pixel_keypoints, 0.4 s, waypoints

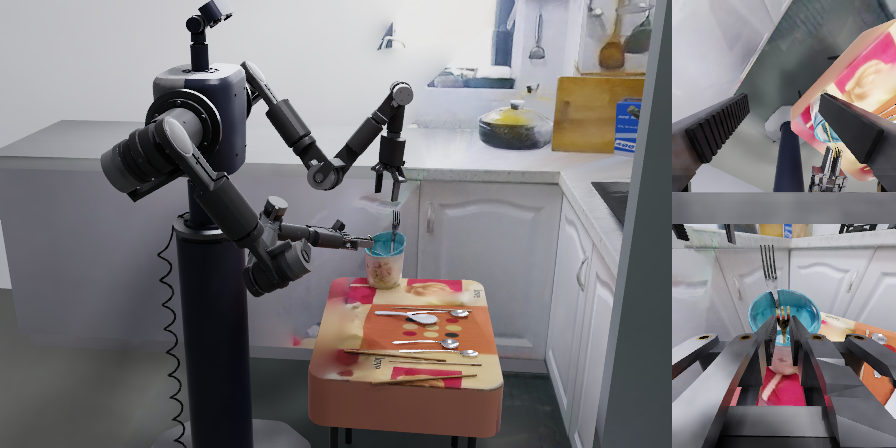R 88 55 2134, 82 12 56, 51 31 -81, 14. L 155 -85 2290, -9 93 36, 57 34 -75, 74. Camera 926, 0 -94 -34

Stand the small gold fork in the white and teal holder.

R496524500526525503535534498 L553404500558467500539452500
